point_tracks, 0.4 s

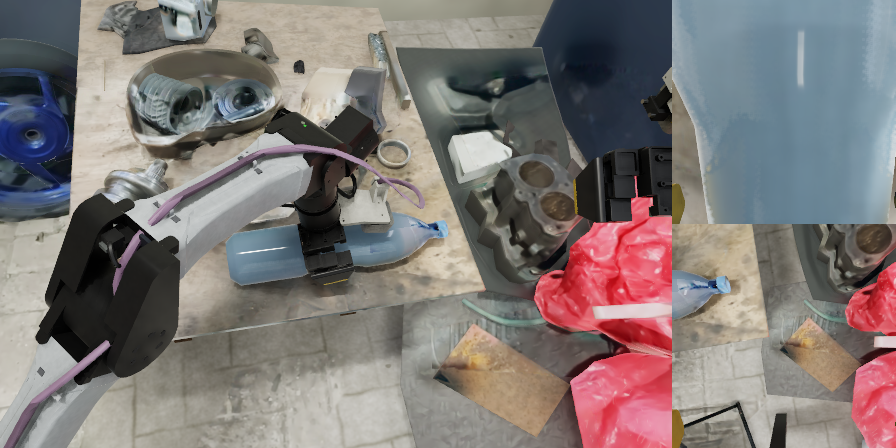R 307 -25 510, -12 11 99, 99 0 12, 94. L -14 26 753, 10 46 88, 20 86 -47, 94. Camera 700, 9 -54 -84
0: (742.1, 176.3, 0.391)
1: (581.9, 199.2, 0.503)
2: (684.2, 200.2, 0.517)
10: (316.5, 201.7, 0.648)
11: (334.6, 275.4, 0.726)
12: (320.1, 209.5, 0.780)

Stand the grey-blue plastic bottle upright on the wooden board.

0: (742.1, 176.3, 0.391)
1: (582.0, 199.1, 0.503)
2: (684.2, 200.1, 0.517)
10: (315.5, 205.3, 0.653)
11: (333.5, 279.0, 0.730)
12: (318.6, 214.0, 0.786)
